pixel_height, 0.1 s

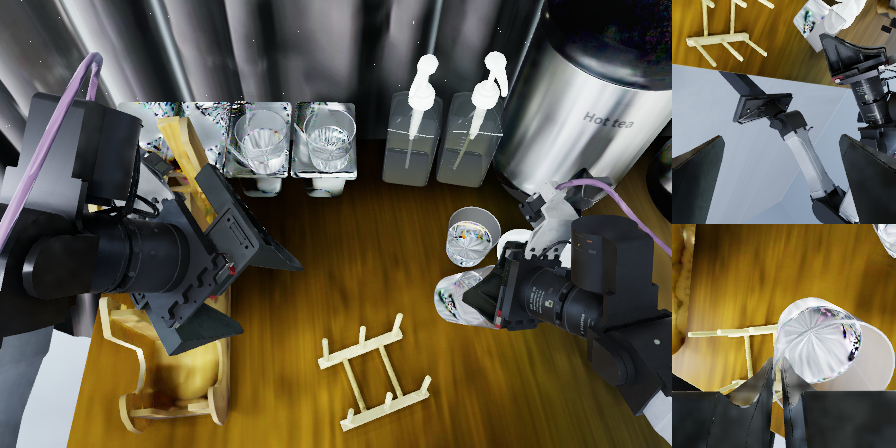R 177 623 264, -50 61 61, 85 46 24, 5. L -74 449 193, 51 79 34, 65 -61 44, 87. Camera 812, 0 86 51, 100 0 0

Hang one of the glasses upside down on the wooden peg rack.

R475295220507499522495 L300283377488496484500
